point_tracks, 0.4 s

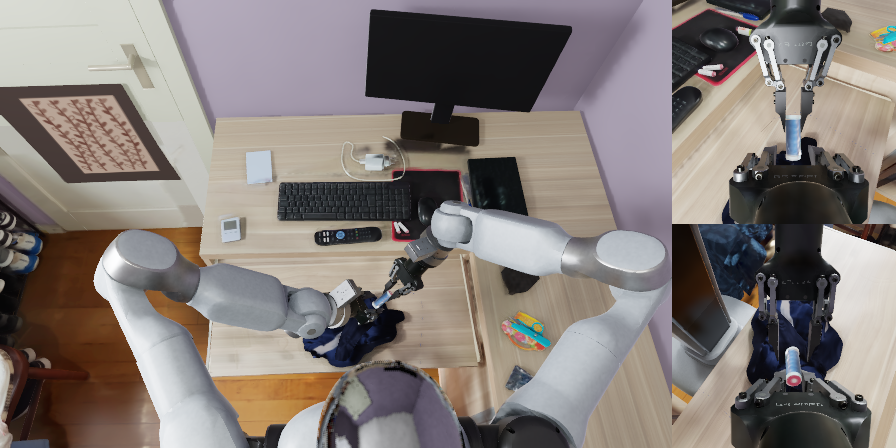R 132 185 1224, -43 62 65, -50 -77 40, 19. L 106 203 1228, 57 6 82, 50 77 -40, 41. Camera 1314, -1 -46 -89
0: (412.4, 270.0, 1.146)
1: (391.4, 302.5, 1.216)
2: (383.2, 289.9, 1.232)
10: (352.2, 306.3, 1.129)
11: (383.7, 312.7, 1.216)
12: (371.0, 292.8, 1.240)

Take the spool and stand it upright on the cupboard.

0: (430.1, 265.2, 1.131)
1: (408.7, 296.3, 1.207)
2: (401.8, 286.0, 1.220)
10: (345.1, 306.6, 1.106)
11: (377.7, 313.1, 1.192)
12: (364.8, 292.7, 1.217)
